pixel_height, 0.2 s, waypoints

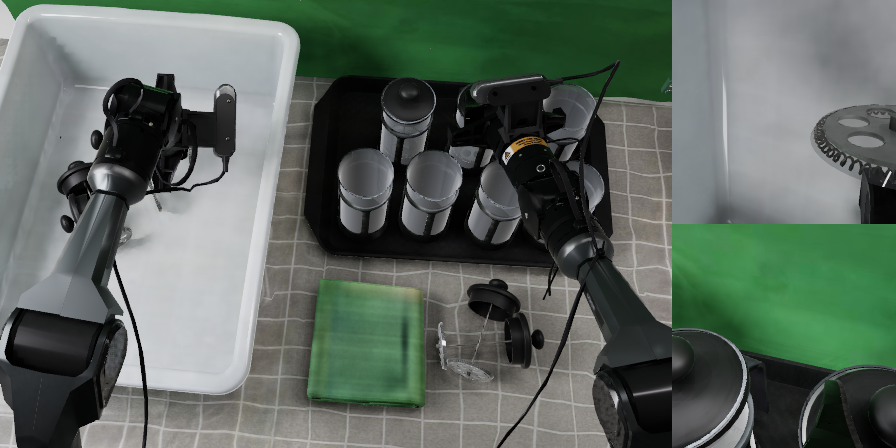R 199 853 574, -16 41 90, 98 -1 18, 46. L -216 885 525, -9 92 38, -3 38 -92, 4. Camera 1014, 0 91 42, 100 0 0

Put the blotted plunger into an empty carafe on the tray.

R490101180498499501501 L182129155515517511496
